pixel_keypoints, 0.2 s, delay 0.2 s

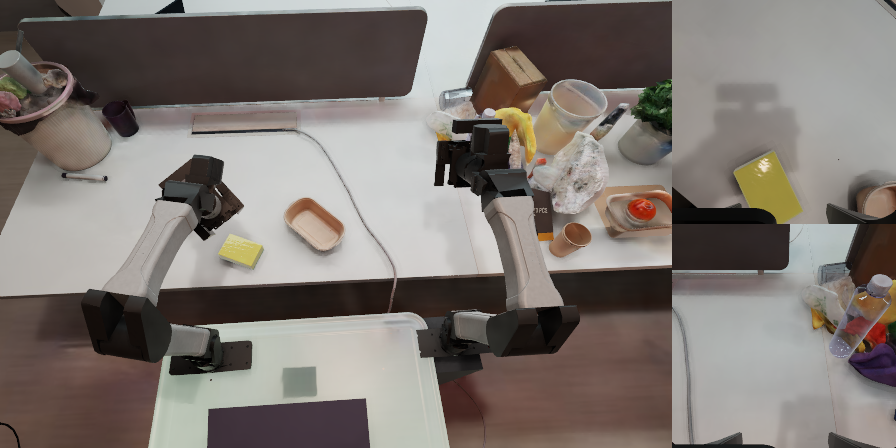R 282 -118 869, -3 -38 93, 100 -4 2, 74. L -281 -4 912, -21 4 98, 72 -67 18, 74. Camera 957, 0 -48 -88

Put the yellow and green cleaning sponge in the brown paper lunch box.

L397505563408500557390544543
